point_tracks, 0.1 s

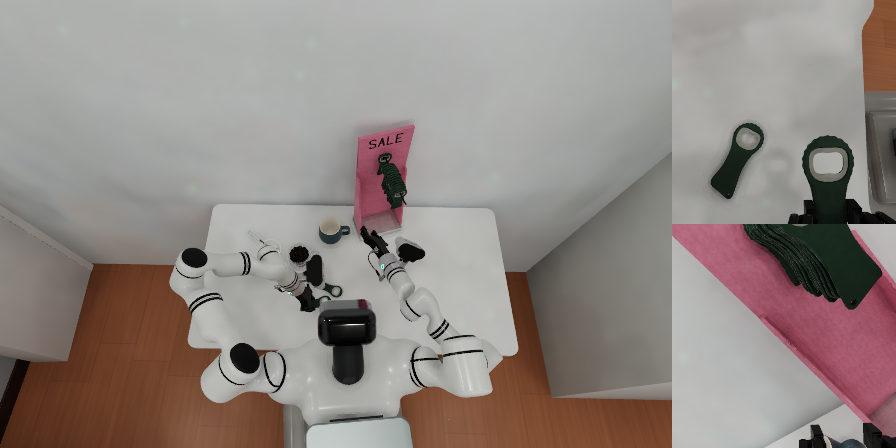R 108 28 1279, -31 -57 76, 77 31 55, 39. L -81 262 1299, 28 51 82, 6 84 -54, 29. Camera 1411, -1 -46 -89
0: (384.3, 255.7, 1.188)
1: (362.5, 229.8, 1.263)
2: (375.8, 235.2, 1.295)
10: (298.6, 289.8, 1.201)
11: (311.7, 310.3, 1.285)
12: (311.3, 296.1, 1.312)

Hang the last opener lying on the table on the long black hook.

0: (375.9, 256.1, 1.196)
1: (354.9, 232.2, 1.278)
2: (366.5, 240.6, 1.311)
10: (287.5, 286.2, 1.193)
11: (305.7, 303.0, 1.279)
12: (305.9, 297.2, 1.290)
